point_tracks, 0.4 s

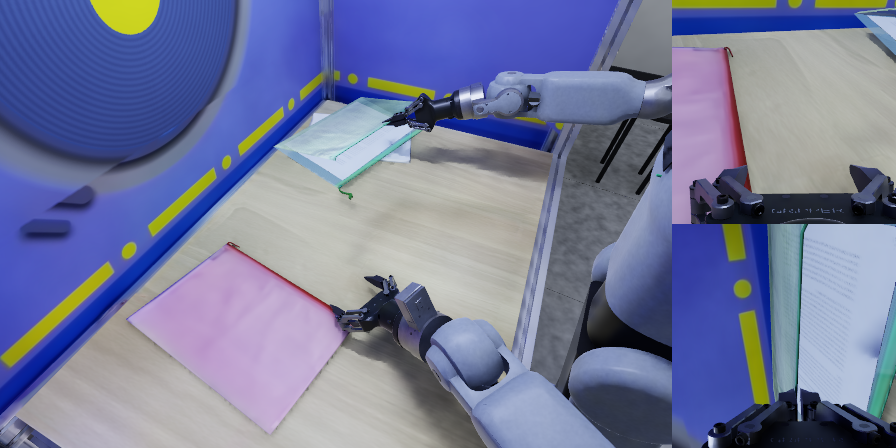R 129 -261 1057, -89 12 43, 32 84 44, 4. L 25 131 802, -51 -16 84, 76 -54 36, 88. Camera 685, -1 -70 -72
0: (432.7, 111.3, 1.005)
1: (384.9, 118.0, 1.052)
2: (387.5, 126.9, 1.063)
10: (386.7, 312.6, 0.701)
11: (369.0, 275.2, 0.822)
12: (327.3, 308.6, 0.783)

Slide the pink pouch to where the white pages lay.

0: (432.7, 111.3, 1.006)
1: (385.1, 118.7, 1.053)
2: (387.2, 126.1, 1.062)
10: (392.0, 309.0, 0.713)
11: (375.2, 273.0, 0.834)
12: (334.0, 305.5, 0.797)
